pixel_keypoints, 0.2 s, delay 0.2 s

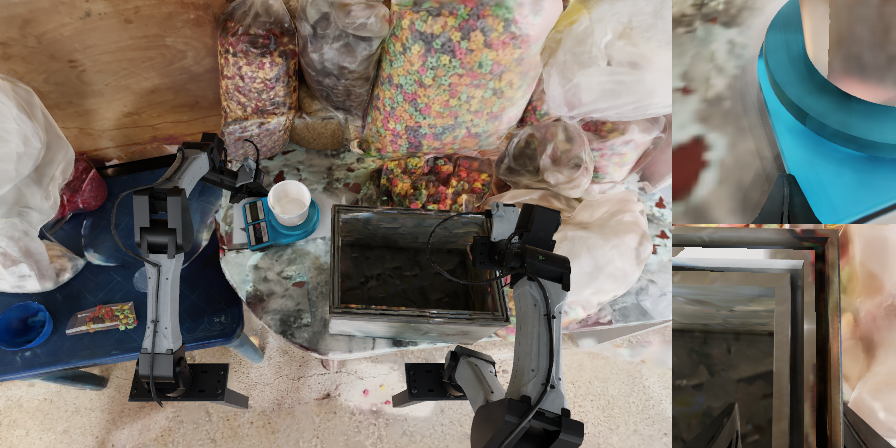R 323 52 841, -2 -8 100, 100 2 3, 46. L -196 -85 1078, 81 30 50, -8 91 -41, 0. Camera 943, 2 -47 -88

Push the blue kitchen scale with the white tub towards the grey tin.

R672549500630535500662536500 L395437518434465520435456520
